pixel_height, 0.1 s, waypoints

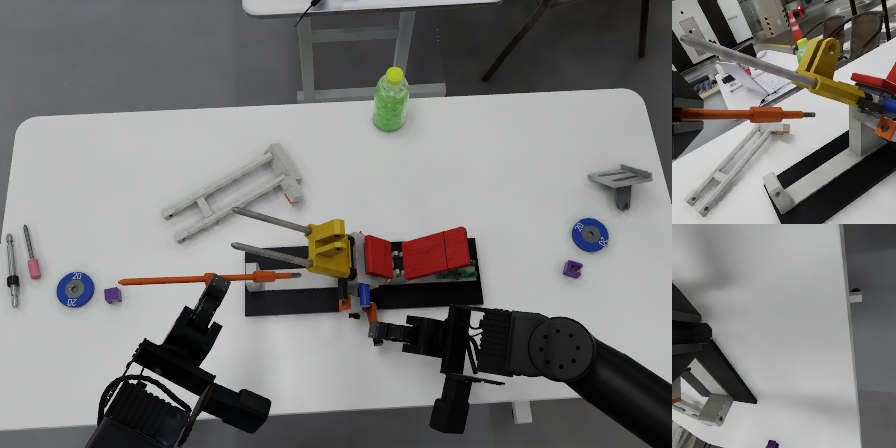R 72 1045 230, -69 67 25, -70 -71 -3, 15. L -165 886 254, 23 48 85, -48 81 -33, 10. Camera 1107, 0 93 37, 100 0 0

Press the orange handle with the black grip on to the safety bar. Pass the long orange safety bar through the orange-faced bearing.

R381331062500500499485 L248295214497518516490
